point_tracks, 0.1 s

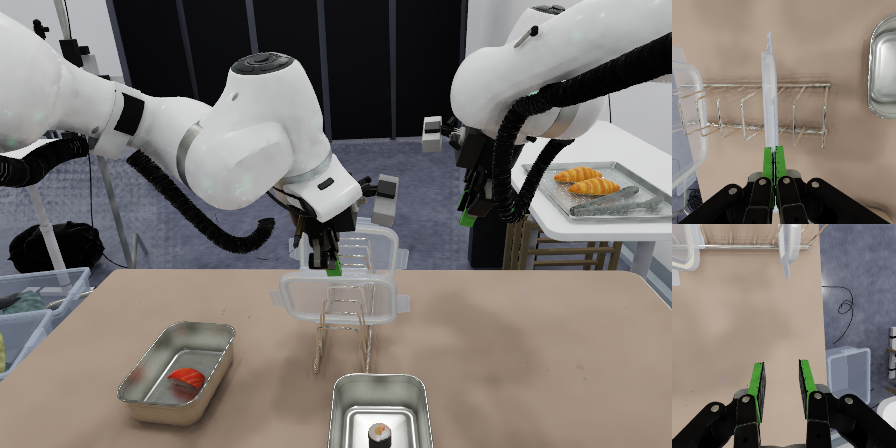R 230 -20 826, -14 73 67, 14 -66 74, 35. L -4 68 742, 19 70 68, -11 71 -70, 3. Camera 557, -5 -91 -42
0: (491.9, 156.2, 0.745)
1: (468.0, 222.6, 0.806)
2: (465.8, 202.7, 0.846)
10: (316.8, 212.4, 0.660)
11: (332.4, 273.0, 0.734)
12: (334.2, 261.6, 0.750)

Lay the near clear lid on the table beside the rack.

0: (491.8, 156.1, 0.746)
1: (468.0, 222.6, 0.806)
2: (465.8, 202.6, 0.847)
10: (316.0, 186.5, 0.660)
11: (331.8, 248.9, 0.735)
12: (333.3, 239.6, 0.749)
